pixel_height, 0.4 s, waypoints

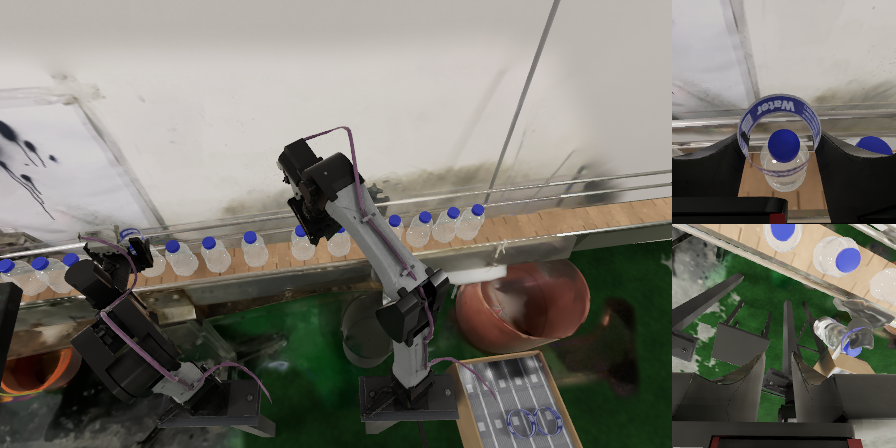R -28 702 412, -15 95 26, 86 0 51, 27. L -500 811 457, -15 13 98, 99 2 15, 64. Camera 954, 1 84 54, 100 -1 0

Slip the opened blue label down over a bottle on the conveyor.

R320237252500500500501 L141251096499500499490
